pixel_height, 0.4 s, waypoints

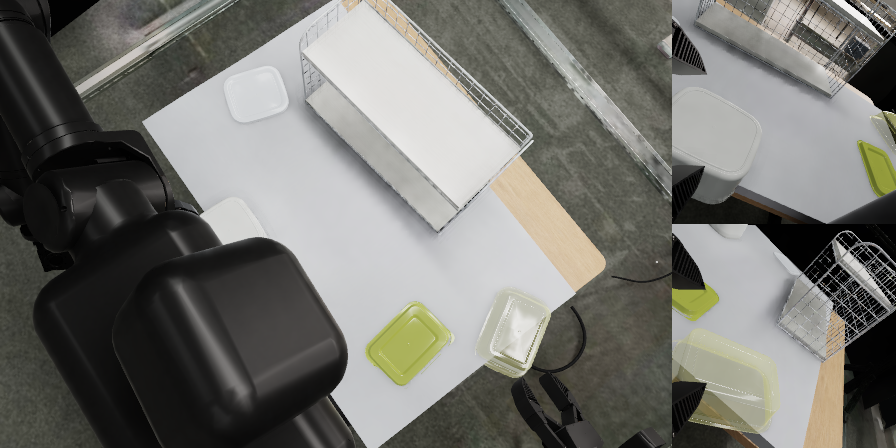R 335 1000 -59, -38 39 84, 78 62 7, 74. L -252 994 195, 84 51 18, -23 63 -74, 73. Camera 1098, 0 98 21, 100 0 0

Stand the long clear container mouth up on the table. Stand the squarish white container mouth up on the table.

R530393079506520529499 L186235087525509487499
